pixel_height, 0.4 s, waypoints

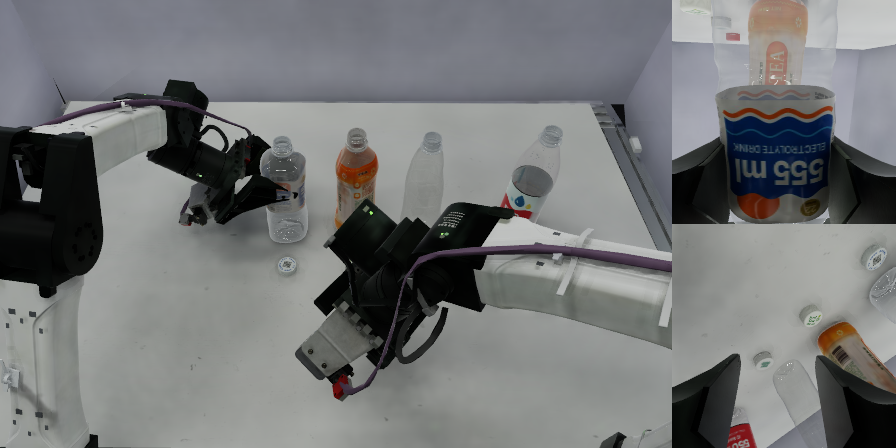R 48 591 349, -31 92 24, -70 -40 59, 56. L -81 593 559, 78 62 3, -7 4 100, 56. Camera 709, 0 78 63, 100 0 0

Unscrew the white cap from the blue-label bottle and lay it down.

R373297120501500500501 L284181118501501501460
